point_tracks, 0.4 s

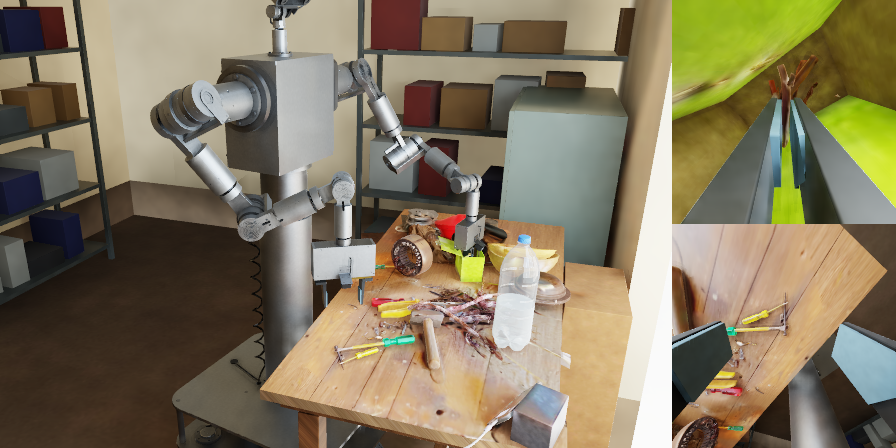R 17 187 1514, 0 94 34, -98 6 -17, 82. L 449 126 2071, 0 94 34, -56 28 -78, 5. Base. Camera 879, 0 -94 -34
0: (343.0, 254.4, 1.474)
1: (362.7, 297.2, 1.523)
2: (322.6, 300.5, 1.506)
10: (470.2, 227.9, 2.030)
11: (466.0, 262.1, 2.061)
12: (468.9, 259.7, 2.080)
base: (0.000, 0.000, 0.000)

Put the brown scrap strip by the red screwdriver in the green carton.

0: (343.0, 254.5, 1.474)
1: (362.7, 297.2, 1.523)
2: (322.6, 300.5, 1.506)
10: (470.2, 227.8, 2.029)
11: (465.2, 262.8, 2.054)
12: (469.8, 259.0, 2.085)
base: (0.000, 0.000, 0.001)
